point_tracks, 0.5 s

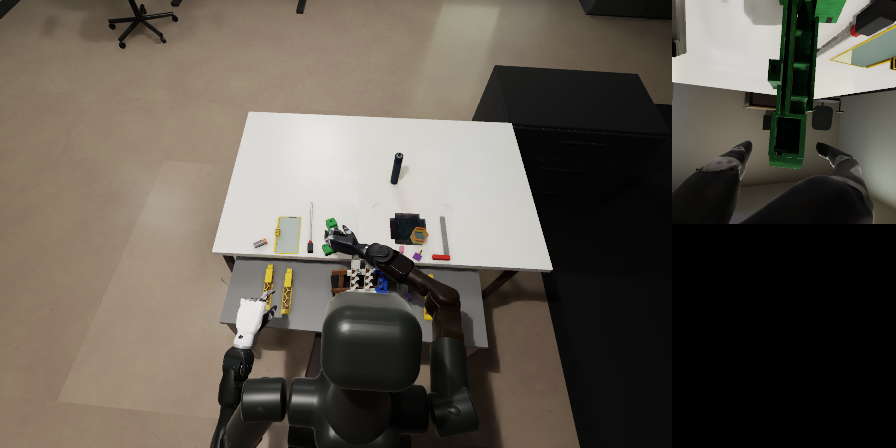R -3 20 1310, -27 -58 77, -95 30 -11, 56, tips -9 75 175, -10 146 187, -17 88 124, -37 96 123, -56 103 119. L -198 242 1165, 48 -31 82, -6 -94 -32, 44, tips -11 89 166, -12 156 169, 6 108 114, 22 106 114, 43 109 112. Camera 1281, 1 -53 -85
0: (344.8, 251.0, 1.218)
1: (345.2, 226.4, 1.314)
2: (325.0, 232.9, 1.306)
3: (-0.009, 0.075, 0.175)
4: (-0.010, 0.146, 0.187)
5: (-0.017, 0.088, 0.124)
6: (-0.037, 0.096, 0.123)
7: (-0.056, 0.103, 0.119)
10: (248.3, 319.8, 1.066)
11: (272.6, 291.0, 1.154)
12: (274.9, 308.8, 1.175)
13: (-0.011, 0.089, 0.166)
14: (-0.012, 0.156, 0.169)
15: (0.006, 0.108, 0.114)
16: (0.022, 0.106, 0.114)
17: (0.043, 0.109, 0.112)

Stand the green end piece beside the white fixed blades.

0: (342.7, 247.8, 1.230)
1: (343.9, 223.3, 1.327)
2: (322.2, 230.1, 1.317)
3: (-0.009, 0.076, 0.175)
4: (-0.010, 0.145, 0.187)
10: (248.4, 319.8, 1.066)
11: (272.6, 290.3, 1.153)
12: (275.0, 309.6, 1.176)
14: (-0.012, 0.155, 0.169)
